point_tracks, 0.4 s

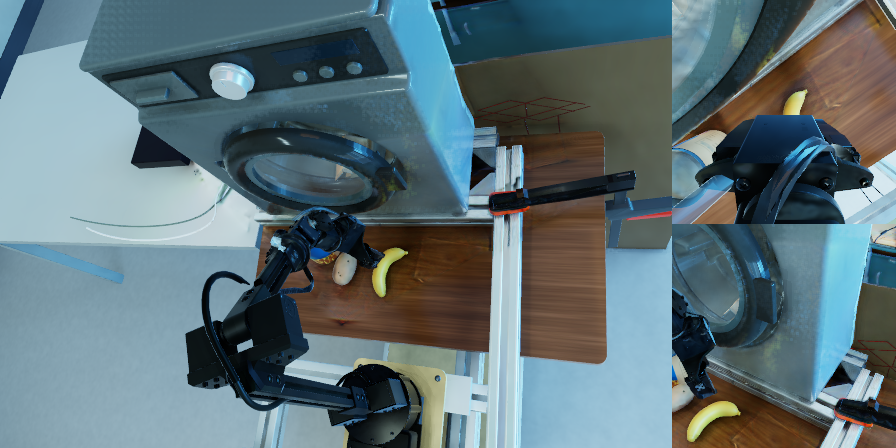R 42 38 816, 53 16 83, 65 56 -52, 50. Camera 811, -41 -35 -84
0: (320.9, 236.8, 0.716)
1: (347.8, 235.0, 0.834)
2: (377.2, 260.6, 0.798)

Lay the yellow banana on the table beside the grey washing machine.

0: (329.9, 243.7, 0.734)
1: (355.8, 242.1, 0.852)
2: (384.7, 267.7, 0.814)
